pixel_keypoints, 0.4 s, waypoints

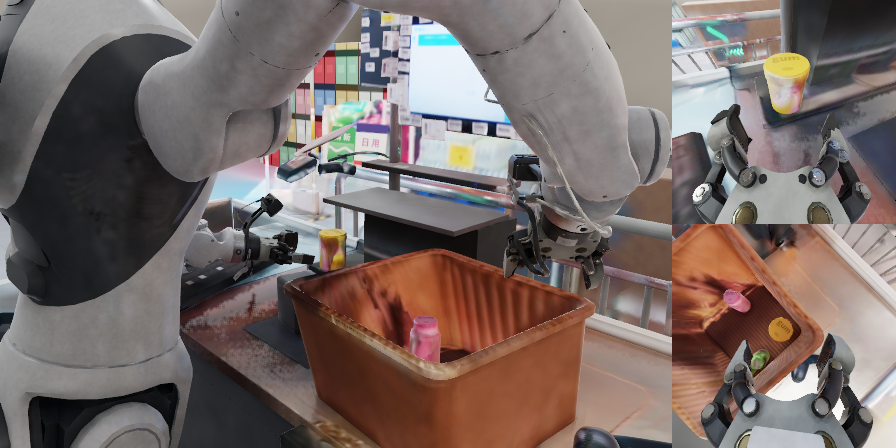R 272 63 743, 8 55 83, 100 0 -10, 94. L -70 64 1309, 92 8 39, 36 25 -90, 103. Camera 483, -1 -96 -27

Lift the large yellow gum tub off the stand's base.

R624462673574533645652532656 L420537500479554502464532498
